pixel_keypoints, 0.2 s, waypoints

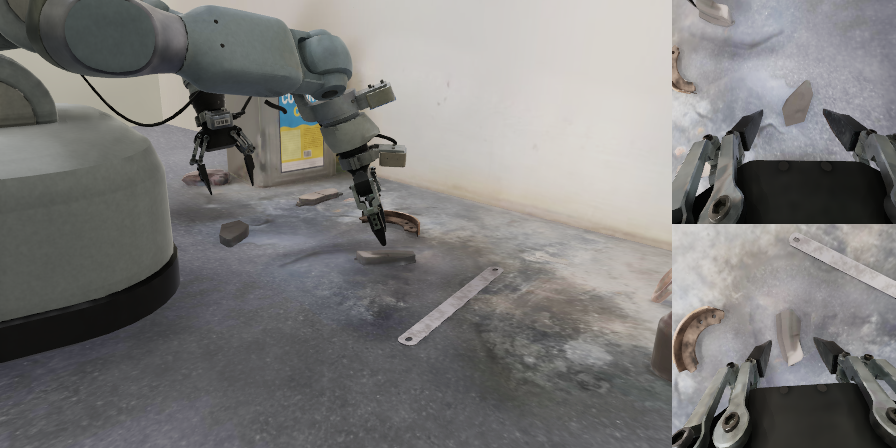R 80 16 948, 34 89 30, -8 34 -94, 62. L -201 -71 1078, 27 96 -4, -90 24 -37, 81. Camera 382, -1 -94 -33

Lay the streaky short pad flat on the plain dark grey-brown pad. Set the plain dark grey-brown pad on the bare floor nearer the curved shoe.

R525418501548503502547529497 L389376501373470511422461495
